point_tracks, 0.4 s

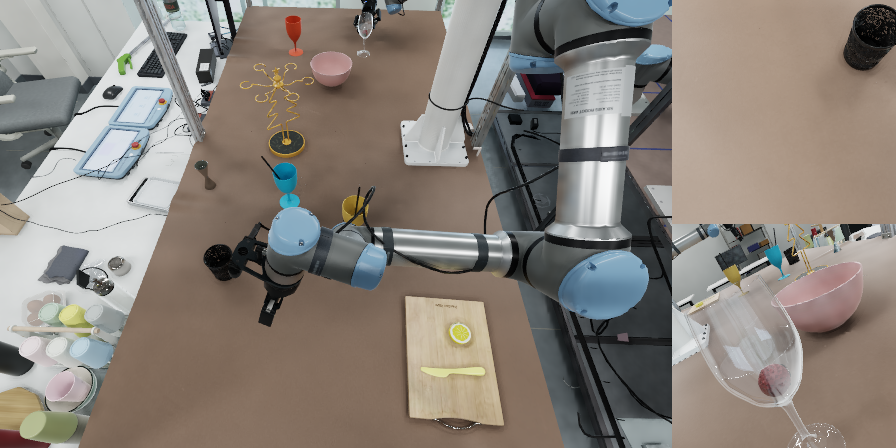R 156 -1025 1821, -15 97 -18, -86 -4 52, 87. L -137 173 781, -24 54 81, 28 -76 59, 87. Camera 1021, 1 -56 -83
0: (368.7, 10.9, 1.842)
1: (374.8, 27.8, 1.793)
2: (356.6, 32.9, 1.849)
10: (281.6, 278.7, 0.683)
11: (284.4, 280.1, 0.812)
12: (266.3, 322.3, 0.749)

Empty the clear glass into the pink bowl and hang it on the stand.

0: (370.5, 13.4, 1.847)
1: (376.7, 32.5, 1.811)
2: (356.7, 31.6, 1.831)
